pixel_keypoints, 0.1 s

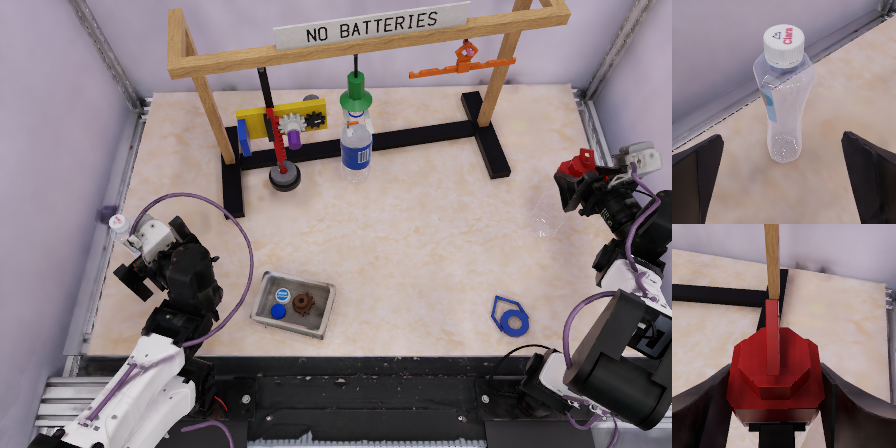R 441 -94 897, -27 -81 53, 96 -26 10, 56. L -346 49 899, -76 -49 43, 64 -69 35, 87. Camera 960, -4 -49 -87

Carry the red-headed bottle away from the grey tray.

R772506512728432514744426510 L355593500336509501290573499
